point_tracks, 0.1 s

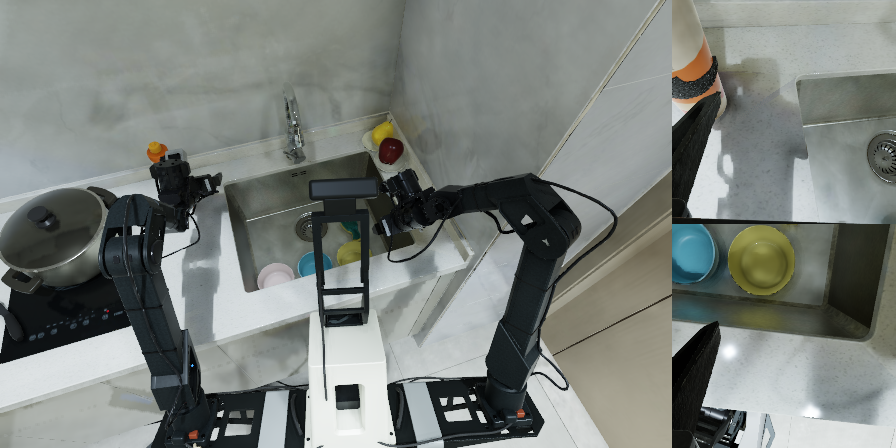R 148 -1 956, -18 12 98, 92 -32 21, 100. L -366 -120 990, -7 -45 89, 98 -18 -2, 100. Camera 1131, 0 -54 -84
0: (411.4, 217.3, 0.839)
1: (372.5, 231.2, 0.943)
2: (414.0, 216.0, 0.969)
10: (185.4, 195.9, 0.883)
11: (220.6, 174.7, 0.989)
12: (176.7, 182.9, 0.991)

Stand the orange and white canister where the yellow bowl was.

0: (411.3, 217.2, 0.839)
1: (372.4, 231.2, 0.943)
2: (414.1, 216.0, 0.969)
10: (159.6, 197.0, 0.851)
11: (196.1, 177.4, 0.964)
12: (148.8, 186.2, 0.955)
